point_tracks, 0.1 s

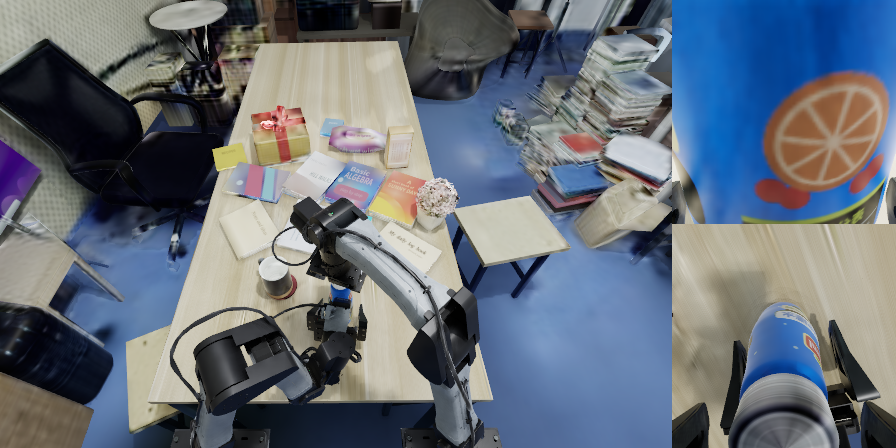R 9 126 769, 7 51 85, 93 28 -25, 74. L 12 212 868, 17 -59 79, 99 11 -13, 98. Camera 877, -2 -63 -78
0: (336.2, 256.9, 0.666)
1: (321.0, 273.1, 0.780)
2: (359.6, 286.6, 0.757)
10: (332.4, 348.0, 0.774)
11: (363.7, 310.0, 0.861)
12: (318.1, 303.4, 0.876)

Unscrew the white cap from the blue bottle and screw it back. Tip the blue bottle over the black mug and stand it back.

0: (336.4, 256.3, 0.666)
1: (321.3, 272.5, 0.780)
2: (359.6, 286.2, 0.757)
10: (331.7, 348.7, 0.775)
11: (363.2, 311.5, 0.863)
12: (317.8, 304.4, 0.878)
